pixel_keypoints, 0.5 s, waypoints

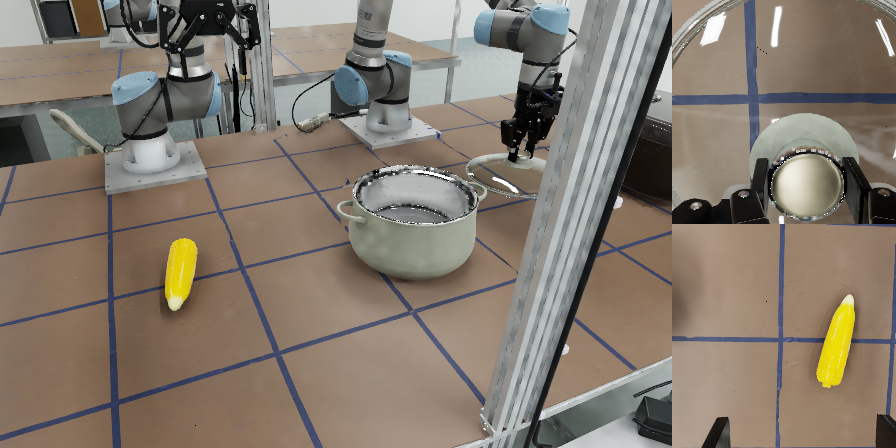R -191 -231 749, -2 88 48, -91 18 -37, 88. L 436 -162 1122, 0 85 53, -91 22 -35, 46. Camera 566, 0 -85 -53

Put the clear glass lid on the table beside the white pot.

L693333509677406514686404502
